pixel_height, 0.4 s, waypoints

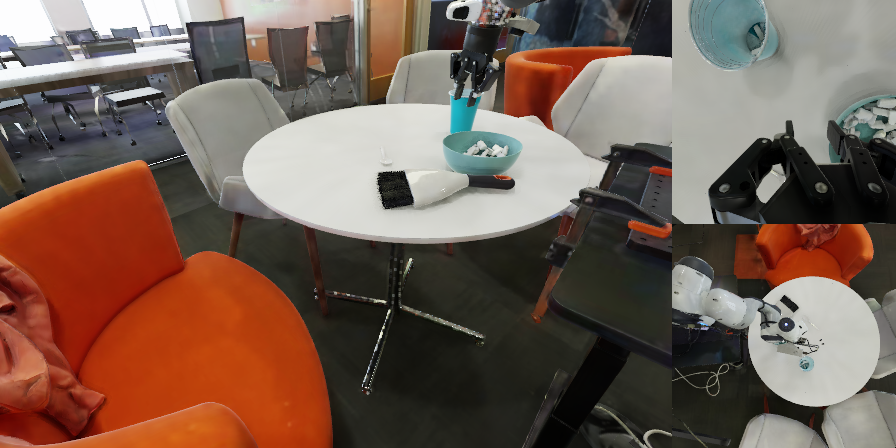R 311 221 863, -6 98 18, 46 19 -87, 43. Camera 359, -3 56 83, 100 6 0

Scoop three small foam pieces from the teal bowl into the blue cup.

R471114122504483505501
